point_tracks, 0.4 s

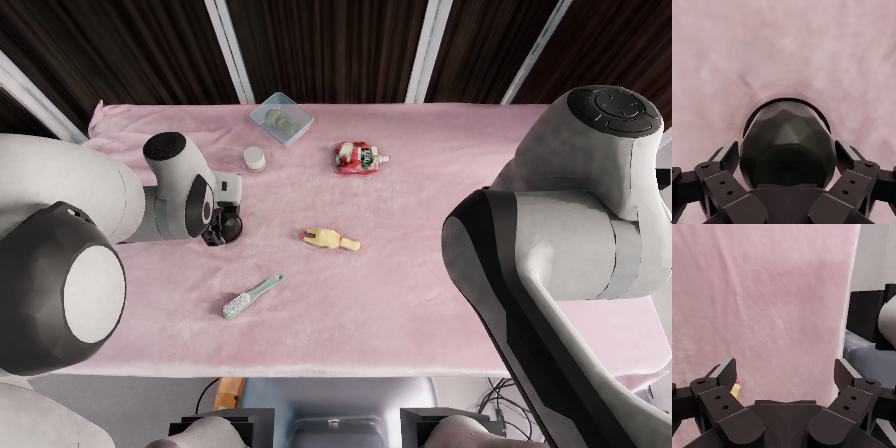R 228 47 595, 2 43 90, 3 90 -43, 85. L -279 0 915, 1 40 92, 3 92 -40, 85. Camera 869, -2 -40 -92
0: (509.3, 220.5, 0.487)
1: (472.9, 223.6, 0.618)
2: (485.8, 285.3, 0.573)
10: (206.0, 202.0, 0.805)
11: (220.1, 244.2, 0.894)
12: (223.9, 205.0, 0.936)

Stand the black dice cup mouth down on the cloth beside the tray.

10: (205.9, 202.1, 0.805)
11: (220.4, 243.5, 0.895)
12: (223.8, 205.7, 0.935)
